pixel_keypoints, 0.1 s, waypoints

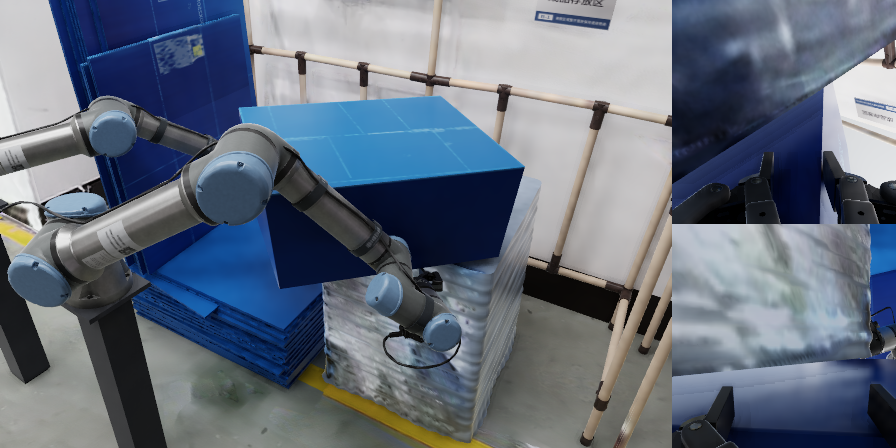R 162 118 1366, -15 -31 94, -99 9 -13, 87. L -13 -125 1725, 97 -16 -17, -2 -78 62, 36. Camera 1463, 1 -84 -54

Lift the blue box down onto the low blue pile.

R570603490580569491534577491 L453448490490425490490449487
